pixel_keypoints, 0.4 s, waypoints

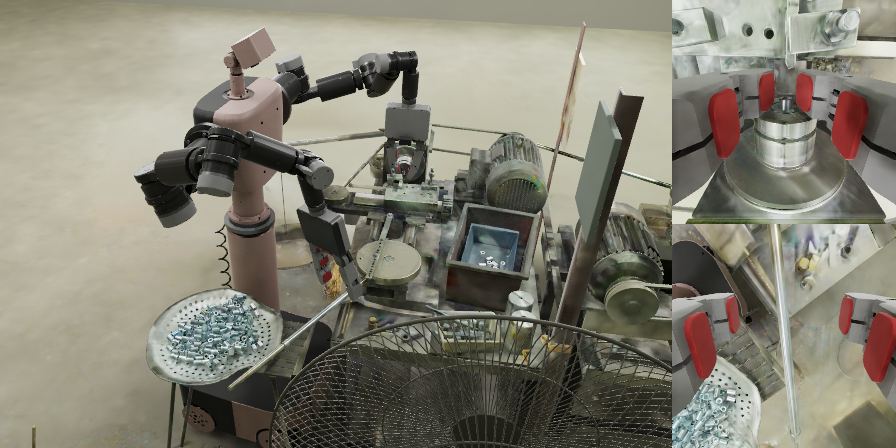R 13 177 1741, 22 80 56, 65 31 -69, 106. L 236 -170 2168, 0 82 58, -97 -12 18, 28. Camera 1318, 0 -83 -56

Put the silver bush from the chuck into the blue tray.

R495545500490582500520607500 L570382501559425501576429500
